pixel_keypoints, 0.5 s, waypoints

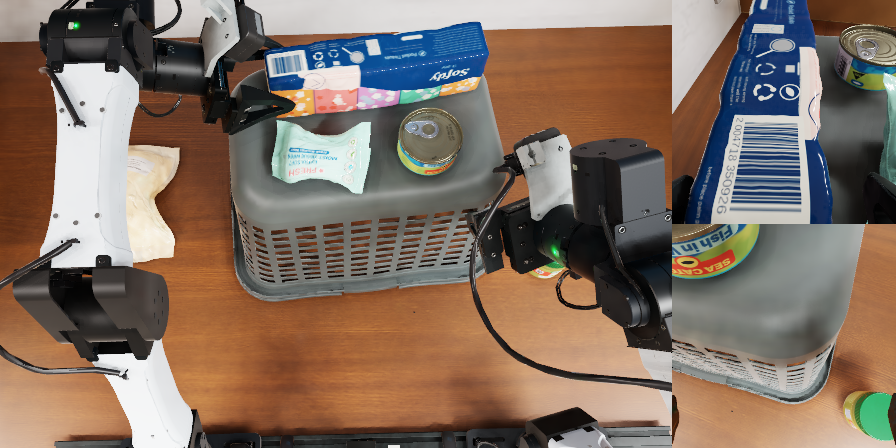R 202 -18 646, -23 -27 93, 93 -34 13, 97. L -67 -173 666, 90 -1 44, 19 91 -37, 78. Camera 895, -1 -36 -93

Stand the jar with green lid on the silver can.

R759622707675555682763547659 L293292489409348496390244496
